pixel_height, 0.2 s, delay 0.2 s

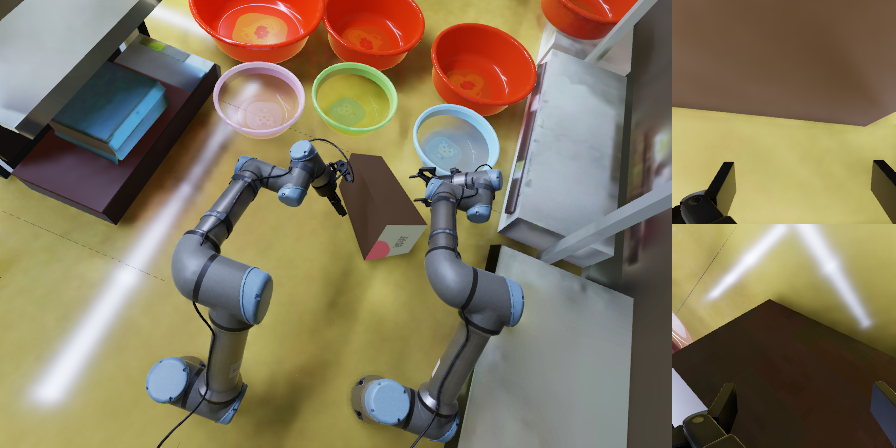R 440 1236 704, -74 65 20, 32 59 -74, 88. L 158 1215 601, 49 86 -15, 33 -34 -88, 88. Camera 1369, 11 91 40, 99 -12 0

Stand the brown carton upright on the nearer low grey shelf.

R408193118494503503501 L349207151500501499500
